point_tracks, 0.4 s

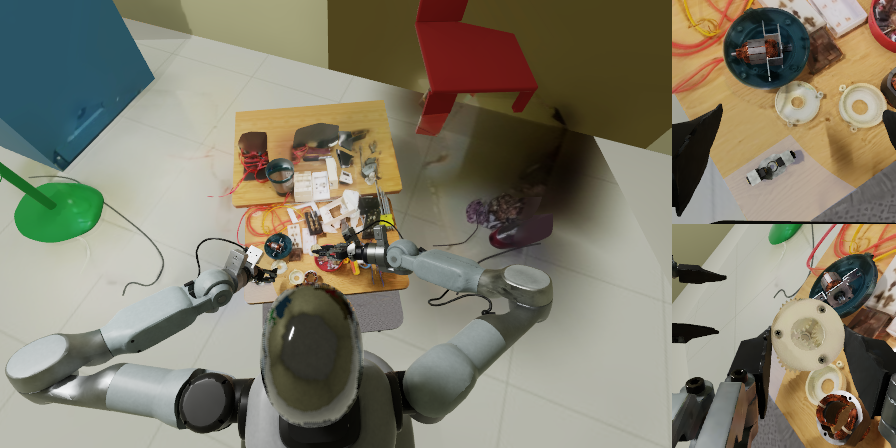R -63 88 1182, -91 -2 41, 40 -23 89, 40. L -238 129 1166, 24 -11 96, 88 45 -17, 92. Camera 1247, 1 -47 -88
0: (350.2, 251.6, 1.133)
1: (313.6, 252.3, 1.156)
2: (321.5, 247.2, 1.209)
10: (248.3, 270.9, 1.050)
11: (279.8, 270.1, 1.156)
12: (251.7, 254.6, 1.175)

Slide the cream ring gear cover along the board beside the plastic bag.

0: (358.5, 255.1, 1.127)
1: (321.5, 249.3, 1.135)
2: (325.9, 247.9, 1.182)
10: (263.2, 267.1, 1.075)
11: (290.5, 276.6, 1.177)
12: (266.8, 256.5, 1.205)
